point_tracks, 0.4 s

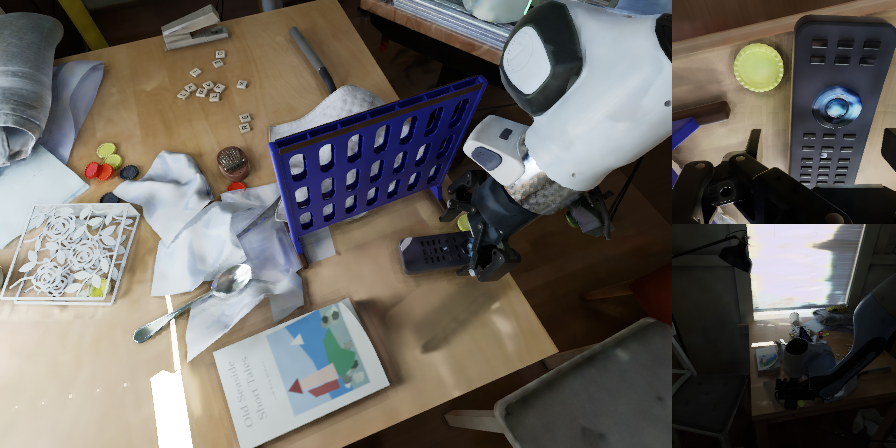R 179 34 559, -26 48 84, 14 88 -46, 88. Camera 535, 0 -47 -88
0: (502.6, 205.7, 0.459)
1: (442.6, 216.1, 0.584)
2: (462.7, 279.6, 0.535)

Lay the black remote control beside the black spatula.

0: (498.7, 213.6, 0.463)
1: (439.6, 222.3, 0.588)
2: (459.4, 286.1, 0.539)
